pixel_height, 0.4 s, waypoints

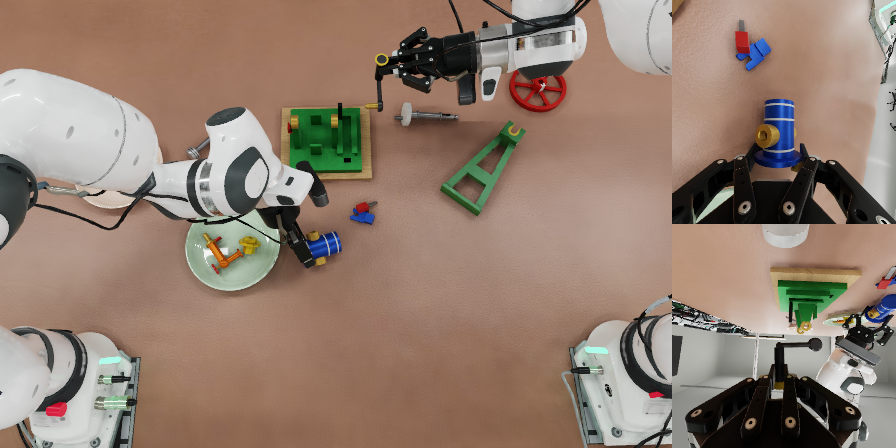R 82 835 616, -97 23 0, 1 6 -100, 17. L -83 1011 285, 31 85 -43, 36 -52 -77, 68. Camera 1039, -2 94 33, 100 2 0

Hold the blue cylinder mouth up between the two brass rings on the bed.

R385066204500500500483 L303247075500500500460
